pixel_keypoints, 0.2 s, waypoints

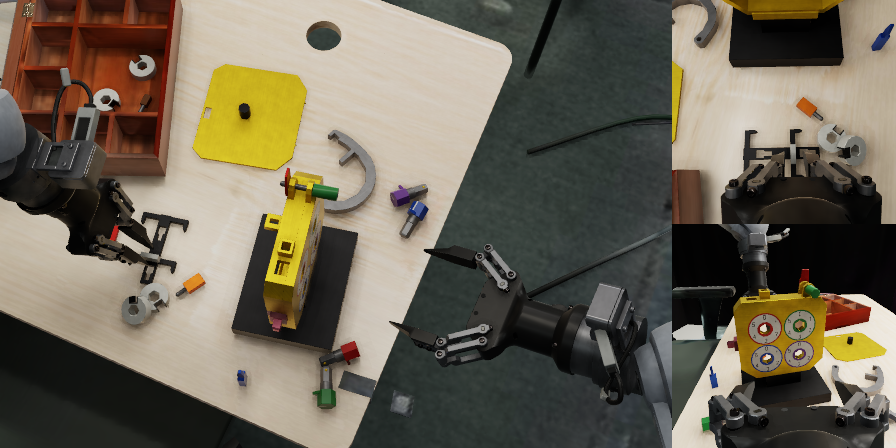R 81 68 946, -84 -24 49, 44 -83 35, 90. L -230 36 1060, 37 43 82, -20 90 -38, 21. Camera 1015, 0 -39 -92

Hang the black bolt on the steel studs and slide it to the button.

L252482505308567505316527504
